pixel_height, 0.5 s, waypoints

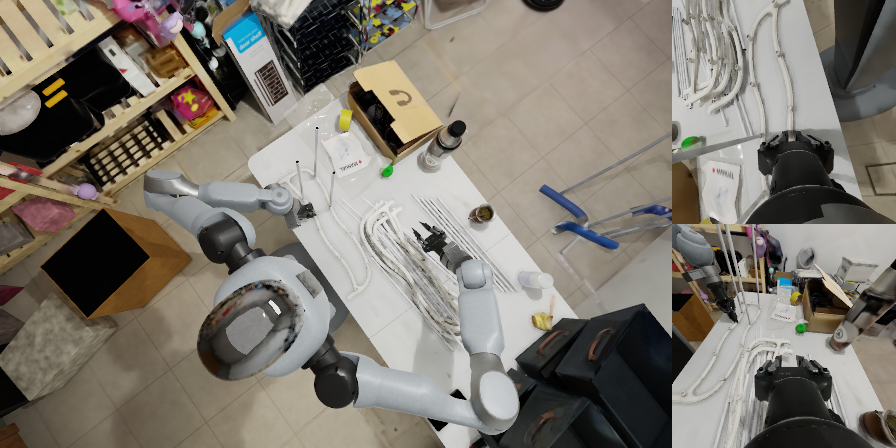R 292 1215 147, -39 70 60, 79 -8 61, 32. L -92 1385 211, 36 93 -3, -86 33 -38, 14. Camera 1401, 0 99 13, 100 0 0

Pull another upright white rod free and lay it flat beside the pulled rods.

R375215259542493545511 L313216011499500502486
